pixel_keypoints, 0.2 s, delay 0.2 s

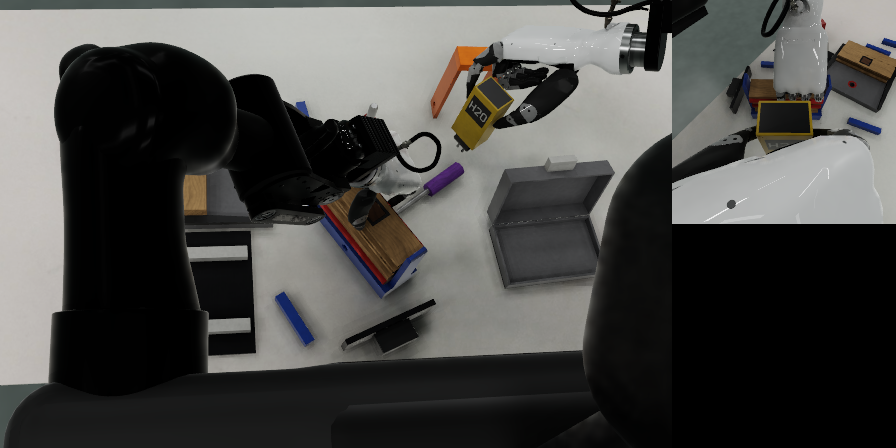R 176 -135 811, -68 66 32, -62 -75 23, 39, tips -36 115 223, -30 170 204, -40 120 159, -60 125 150, -80 130 142. L 49 -13 886, -6 63 78, 76 -48 44, 47, tips 36 112 225, 30 176 207, 41 123 159, 61 128 151, 82 134 144. Camera 879, 14 -40 -91

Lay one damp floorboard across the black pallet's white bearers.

R726218500653341506642322495t500499500i500500500l500500500 L543389489539483478528494502
